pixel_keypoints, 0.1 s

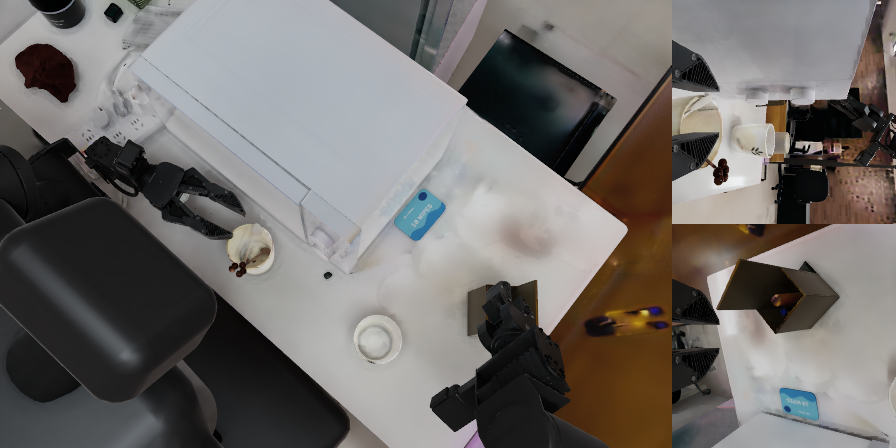R 251 105 898, 22 -30 93, -72 -70 -5, 23. L -176 -3 1046, 89 46 -2, -45 86 -23, 40. Camera 1124, 0 -26 -97

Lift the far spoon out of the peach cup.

R672662500678619500660593500 L343448503398512505411479501
